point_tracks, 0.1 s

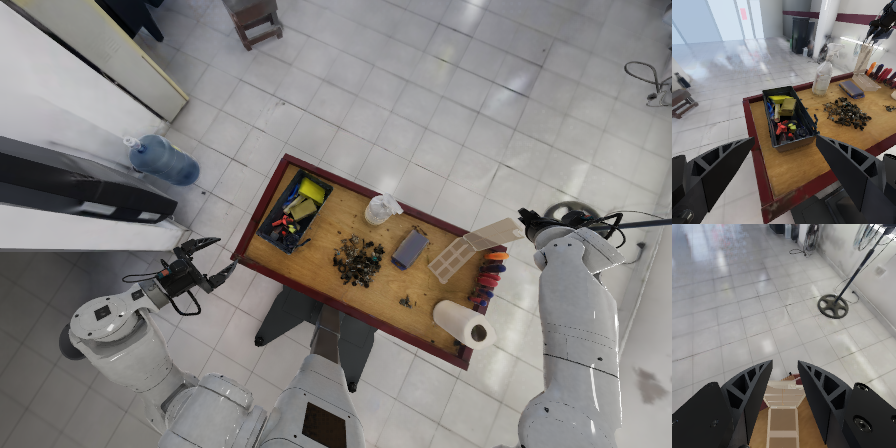R 578 -2 624, 46 -28 84, 66 74 -12, 32. L -320 80 606, 60 -47 65, 69 72 -11, 90. Camera 853, 0 -15 -99
0: (544.8, 236.7, 0.523)
1: (522.9, 217.0, 0.627)
2: (536.4, 230.0, 0.621)
10: (180.7, 278.0, 0.528)
11: (237.5, 265.6, 0.600)
12: (213.6, 237.8, 0.612)

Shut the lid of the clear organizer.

0: (542.9, 235.2, 0.533)
1: (521.6, 216.0, 0.637)
2: (534.7, 228.7, 0.631)
